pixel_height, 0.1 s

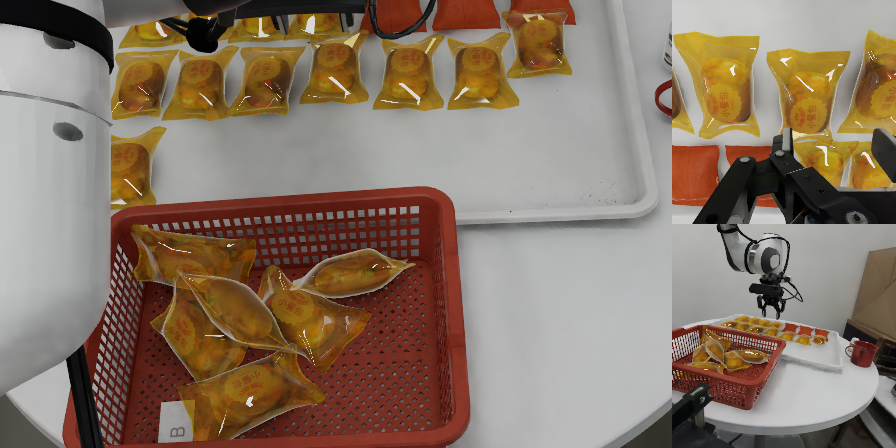R -111 751 917, 1 97 24, -100 -1 7, 64. Camera 855, -9 76 64, 99 12 0

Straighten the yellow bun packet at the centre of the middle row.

R323030094501497499499
